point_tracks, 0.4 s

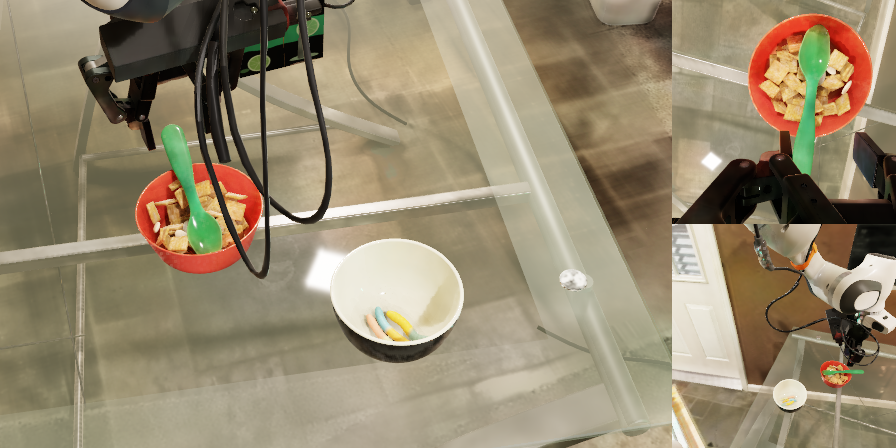R -143 -87 887, 1 67 74, -91 31 -27, 50. Camera 721, 0 -67 -74
0: (157.6, 17.8, 0.798)
1: (213.6, 116.9, 0.896)
2: (139.6, 139.1, 0.877)

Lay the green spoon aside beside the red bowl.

0: (154.3, 12.6, 0.799)
1: (209.8, 113.1, 0.897)
2: (134.7, 134.0, 0.878)
